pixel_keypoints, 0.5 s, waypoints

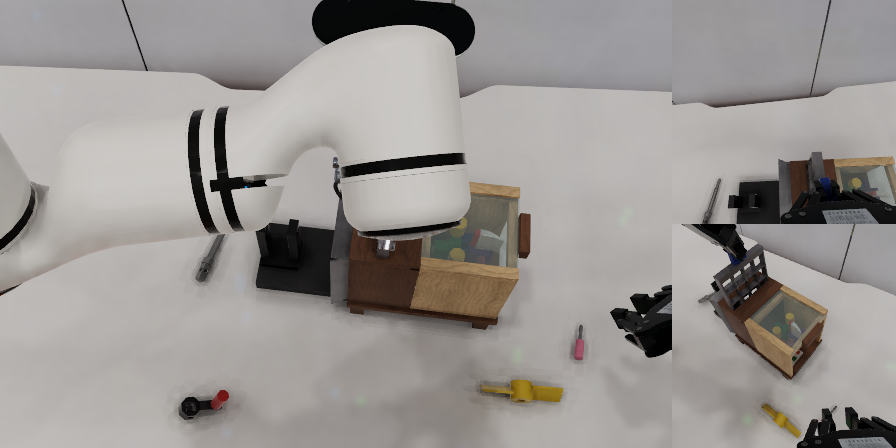R 266 78 634, -27 7 96, 83 -50 26, 19. L 51 -46 643, 6 -4 100, 99 11 -6, 10. Camera 776, 0 -46 -89

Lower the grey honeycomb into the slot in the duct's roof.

R884644499784646500811615499 L555432525566440521544436520
